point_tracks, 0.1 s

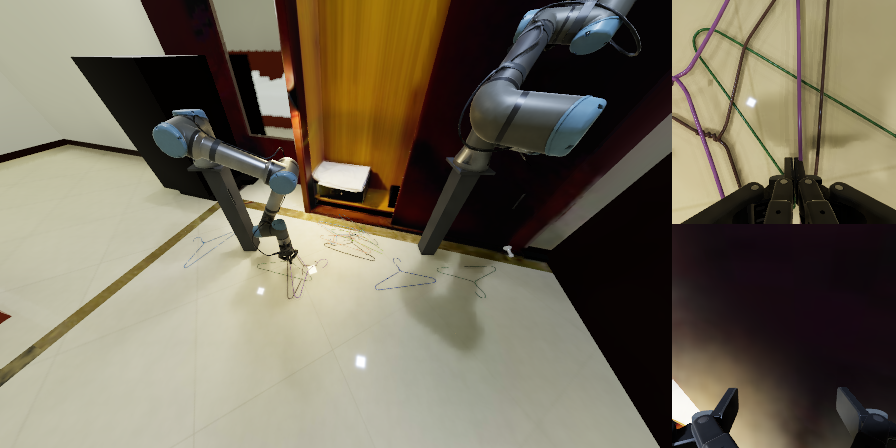R 729 -687 755, -12 -23 96, 99 0 12, 87. L -303 255 1254, 8 85 53, -96 21 -18, 4. Camera 1075, 0 -73 -68
0: (554.5, 30.2, 0.640)
1: (505.6, 51.4, 0.749)
2: (528.9, 54.4, 0.762)
10: (286.6, 248.2, 1.191)
11: (288.8, 262.7, 1.252)
12: (292.4, 261.8, 1.256)

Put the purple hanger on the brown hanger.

10: (285.6, 248.5, 1.189)
11: (288.1, 262.8, 1.251)
12: (291.1, 262.1, 1.255)
